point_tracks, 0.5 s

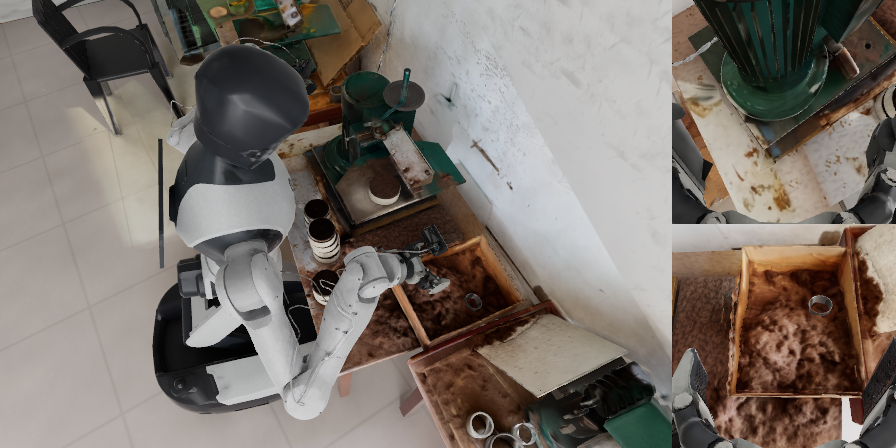R 261 109 1107, 79 -2 61, 38 80 -47, 120. L -85 -406 1434, 80 44 41, -20 84 -51, 120. Camera 1317, -1 -52 -85
0: (403.7, 269.0, 1.033)
1: (422.5, 243.4, 1.139)
2: (448.5, 288.5, 1.074)
10: (281.3, 84.9, 1.384)
11: (306.4, 119.8, 1.398)
12: (315.9, 91.2, 1.469)

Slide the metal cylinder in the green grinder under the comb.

0: (395.8, 233.2, 1.041)
1: (403.7, 201.7, 1.146)
2: (439.6, 239.2, 1.102)
